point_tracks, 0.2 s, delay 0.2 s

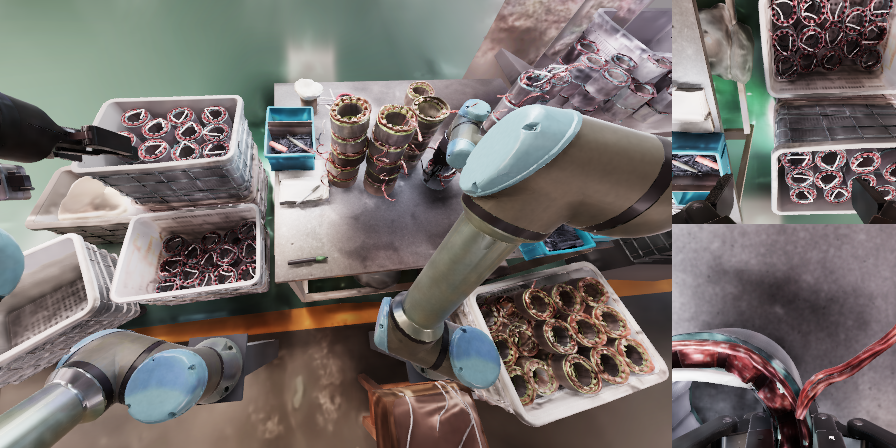R 376 -184 908, -6 44 90, -83 47 -28, 23. L -405 -123 400, -10 -6 99, -99 7 -9, 88. Camera 1496, 5 -43 -90
0: (443.3, 157.6, 0.800)
1: (432.7, 176.3, 0.914)
2: (425.0, 180.7, 0.902)
10: (21.3, 131.8, 0.280)
11: (75.4, 156.2, 0.395)
12: (141.1, 153.9, 0.405)

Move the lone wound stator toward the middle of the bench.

0: (447.8, 152.5, 0.771)
1: (434.3, 173.4, 0.882)
2: (430.7, 175.5, 0.877)
